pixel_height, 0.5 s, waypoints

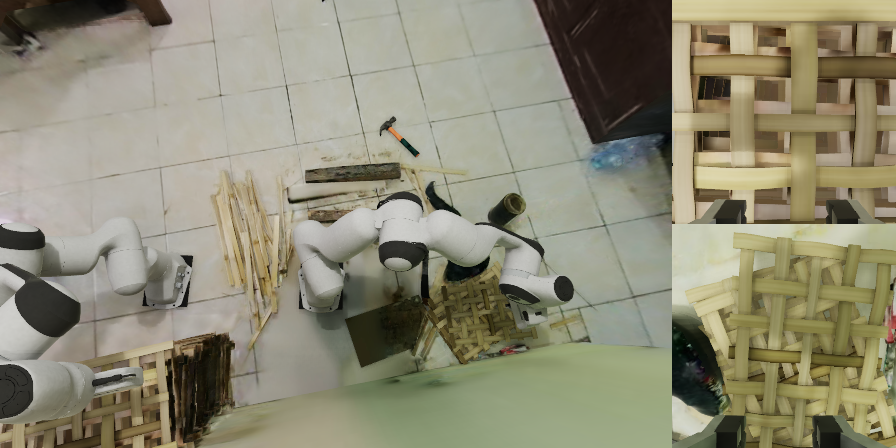R 578 1315 89, -12 99 -3, 19 0 -98, 34. L -481 833 -123, -11 98 -13, -97 -14 -22, 40. Camera 1538, 0 97 26, 100 0 0

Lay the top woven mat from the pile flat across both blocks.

R509304206499500502499 L098389706500500500502
